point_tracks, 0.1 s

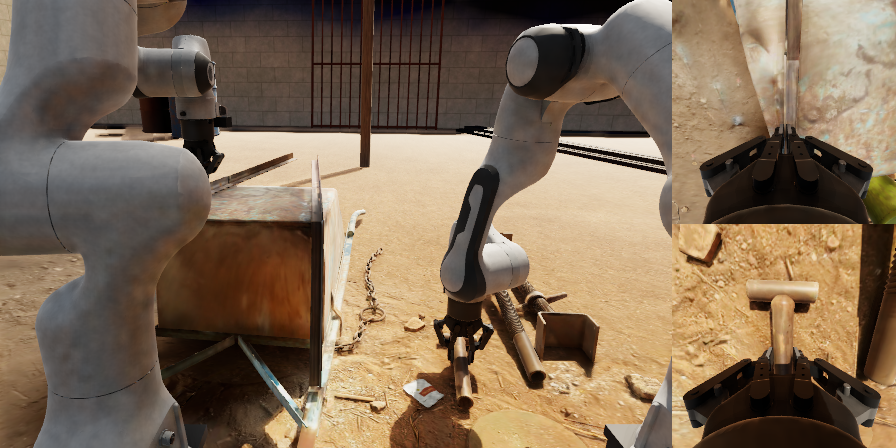R 290 306 1037, 1 96 28, 98 5 -19, 30. L -329 -101 1100, 0 95 30, 94 11 -34, 4. Camera 640, 0 -95 -30
0: (464.3, 308.8, 1.004)
1: (449.5, 354.5, 1.042)
2: (471.8, 356.7, 1.033)
10: (198.1, 133.5, 1.065)
11: (206.5, 183.3, 1.096)
12: (198.4, 182.5, 1.104)

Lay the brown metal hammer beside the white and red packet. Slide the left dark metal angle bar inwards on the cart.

0: (464.7, 312.1, 1.004)
1: (455.9, 357.8, 1.041)
2: (464.8, 358.8, 1.037)
10: (198.1, 133.5, 1.065)
11: (205.9, 183.2, 1.097)
12: (198.9, 182.6, 1.104)
